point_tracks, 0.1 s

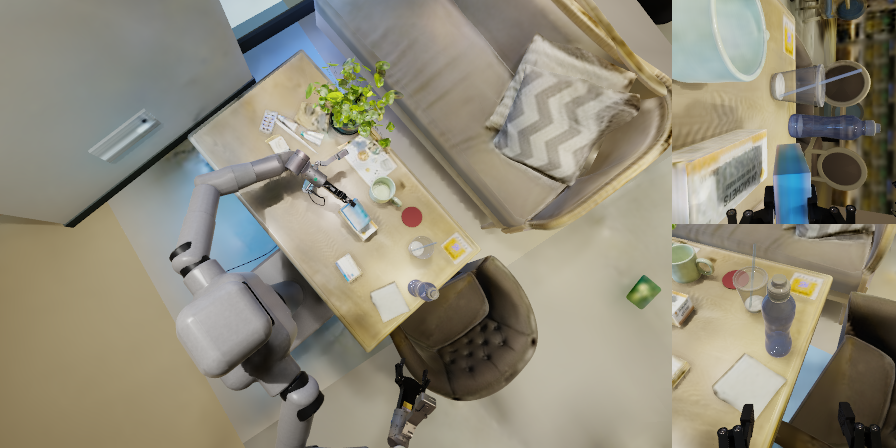R 242 451 1012, 36 -64 68, 89 46 -4, 70. L 58 -79 1254, 78 56 27, 24 12 -96, 25. Camera 1366, 1 -13 -99
0: (405.4, 408.2, 0.930)
1: (400.7, 361.9, 1.014)
2: (426.7, 375.6, 1.010)
10: (326.3, 185.0, 1.222)
11: (352.7, 203.8, 1.232)
12: (349.3, 203.1, 1.276)

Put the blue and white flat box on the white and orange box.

10: (327.4, 186.4, 1.237)
11: (353.5, 204.8, 1.245)
12: (350.9, 204.4, 1.283)
